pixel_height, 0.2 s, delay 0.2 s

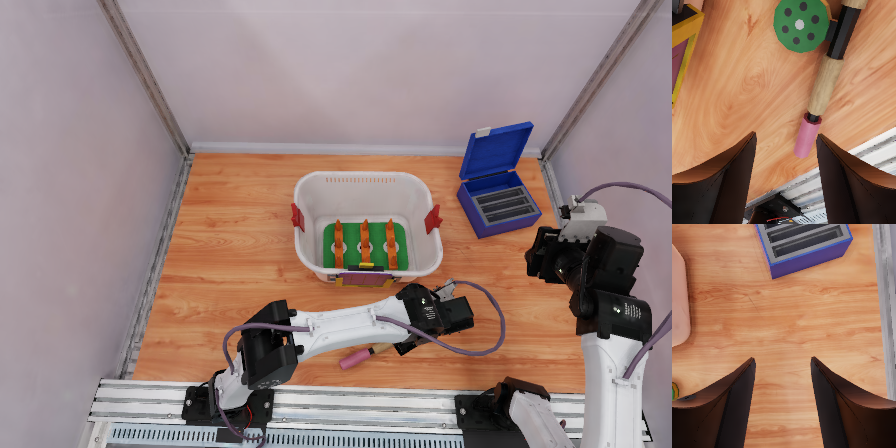R 404 709 343, 5 58 81, 100 0 -7, 44. L 106 856 240, 1 93 36, 53 30 -79, 47. Camera 970, -1 86 51, 100 1 0

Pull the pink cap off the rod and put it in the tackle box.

R541255261500500500499 L393340083488512519501
